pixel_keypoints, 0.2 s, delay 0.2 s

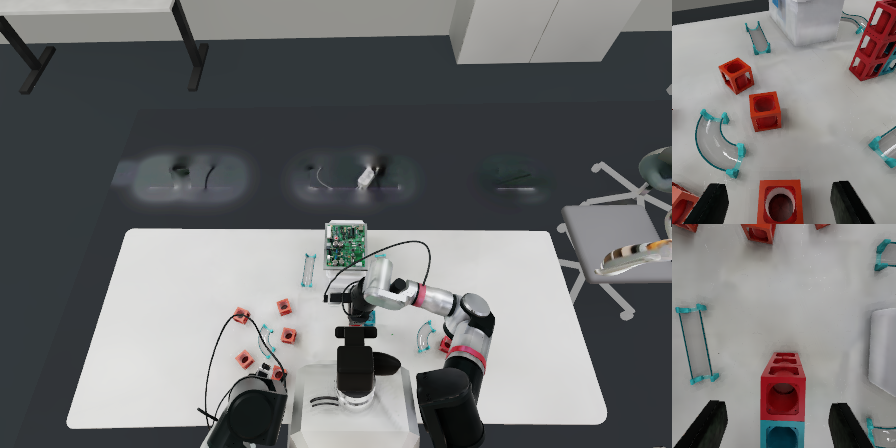R 58 286 1259, -26 51 82, 4 -84 54, 67. L -206 487 1238, 32 -41 85, 93 31 -20, 66. Camera 1425, -2 -51 -86

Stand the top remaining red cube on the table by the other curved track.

R527610495516649497517607499 L419768500450732499424715501
